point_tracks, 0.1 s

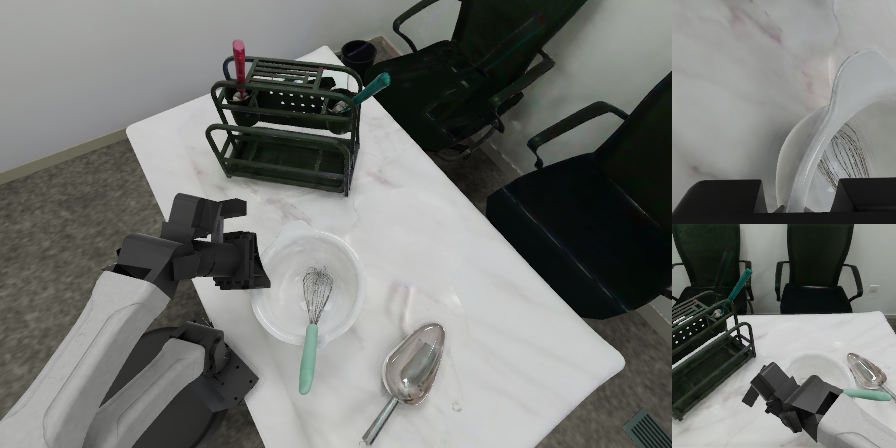R -143 119 610, 46 14 88, 89 -11 -45, 12. Camera 724, 0 -44 -90
0: (213.5, 286.8, 0.504)
1: (256.6, 285.0, 0.617)
2: (269.2, 284.6, 0.602)

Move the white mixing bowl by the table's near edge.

0: (217.0, 291.4, 0.518)
1: (260.4, 292.5, 0.626)
2: (268.3, 292.2, 0.617)
